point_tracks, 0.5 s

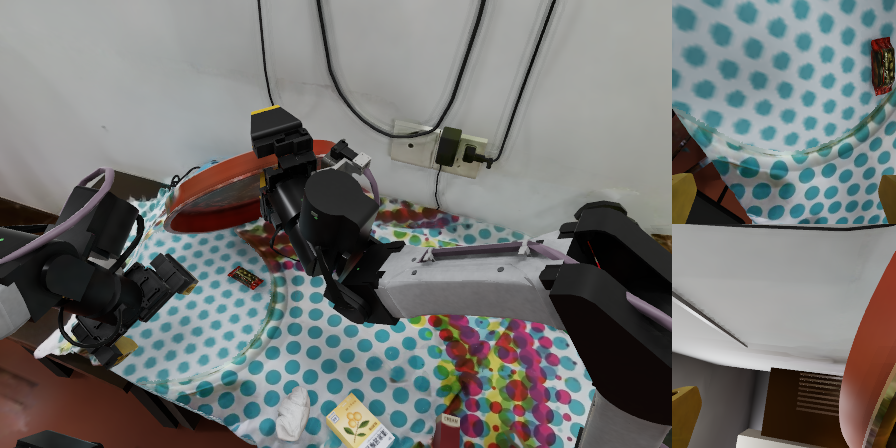R -91 -105 569, -44 -78 45, -7 53 84, 90. L -253 129 612, 13 39 91, 66 -72 21, 94. Camera 674, 0 -66 -75
0: (303.1, 214.2, 0.515)
1: (262.9, 112.6, 0.523)
2: (268.9, 170.7, 0.615)
10: (103.8, 295.5, 0.502)
11: (186.3, 285.4, 0.624)
12: (125.4, 347.1, 0.600)

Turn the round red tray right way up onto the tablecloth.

0: (292.2, 185.2, 0.539)
1: (253.3, 86.1, 0.539)
2: (257.8, 143.3, 0.634)
10: (103.5, 303.2, 0.505)
11: (186.6, 293.5, 0.626)
12: (125.4, 355.0, 0.601)
